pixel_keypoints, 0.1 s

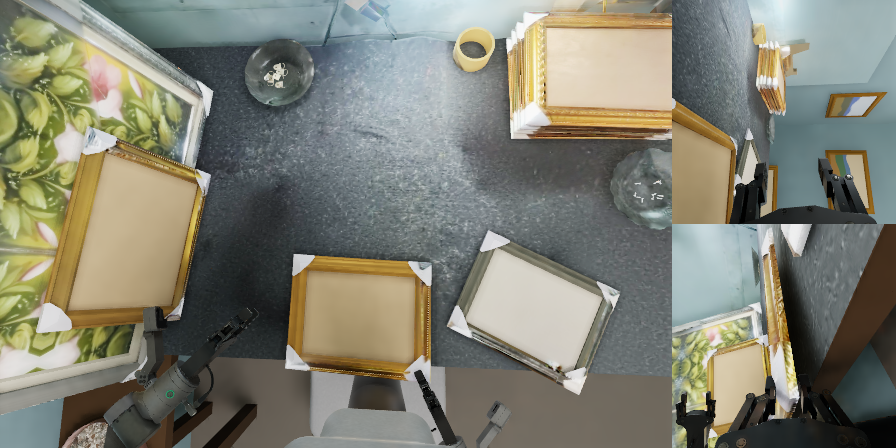R 181 328 796, -40 -86 31, 17 27 95, 21. L -160 166 663, 72 -68 15, -1 -23 -97, 50. Camera 880, -11 -13 -99

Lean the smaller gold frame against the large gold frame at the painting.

R614812464585724476585723451 L362708500408636504417635496
